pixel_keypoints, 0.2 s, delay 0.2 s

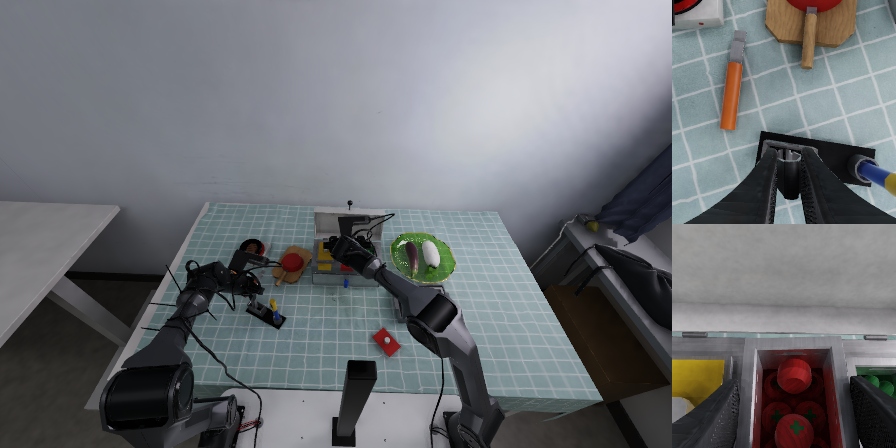R 39 64 902, 7 0 100, 100 -2 -7, 60. L -260 187 809, 11 32 94, 95 24 -19, 13. Camera 865, 2 -70 -71

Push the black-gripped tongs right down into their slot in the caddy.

R510533500501529500522528500 L393590514418600509413596509
